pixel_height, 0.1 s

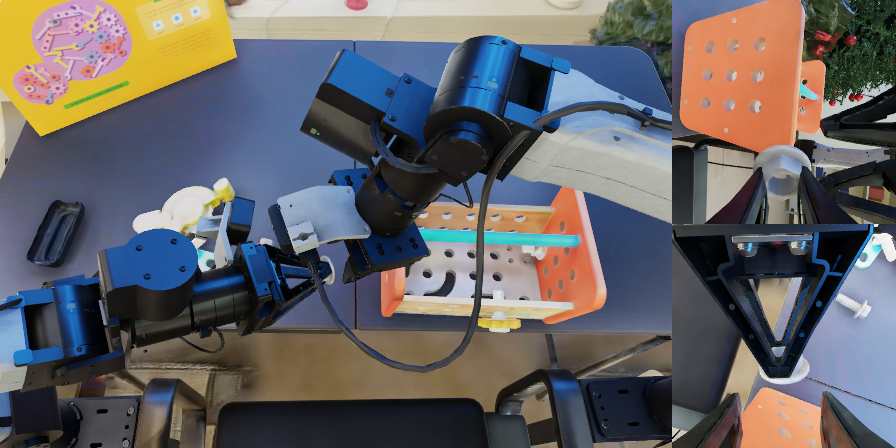R 15 462 212, -36 93 -9, -36 -5 93, 46. L -17 489 202, 87 33 36, 33 -94 8, 20. Camera 670, 1 88 48, 100 -1 0

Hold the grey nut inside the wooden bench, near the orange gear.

R342257206500499501501 L315274183500500499494
